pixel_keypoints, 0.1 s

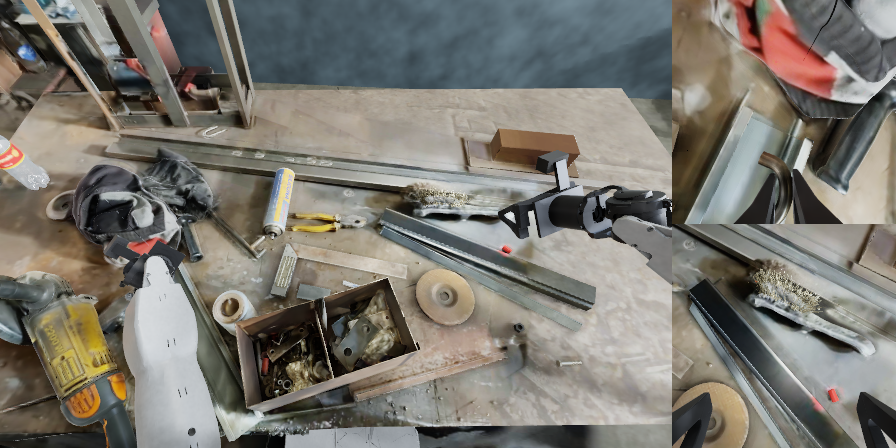R 374 -33 667, -24 -12 96, 93 -32 19, 89. L -411 96 785, -37 2 93, 49 -85 21, 11. Base. Head 0 58. Camera 807, 0 -53 -85

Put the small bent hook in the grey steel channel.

R740483500 L321569503331555501325566504 B500500500 E500500
